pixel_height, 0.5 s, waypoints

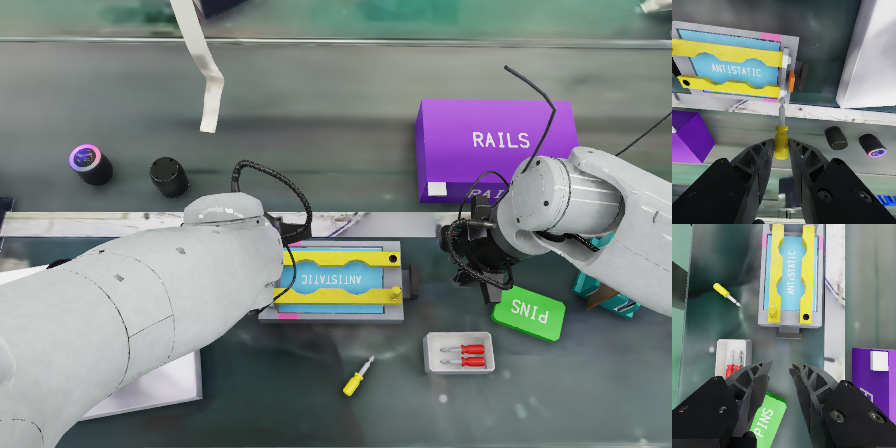R 185 724 230, -26 96 0, 0 0 100, 27. L -104 676 272, -3 89 45, -100 2 -9, 14. Camera 859, 1 92 38, 100 -1 0

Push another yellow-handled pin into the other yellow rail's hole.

R458268134500500500501 L308237162524585494486
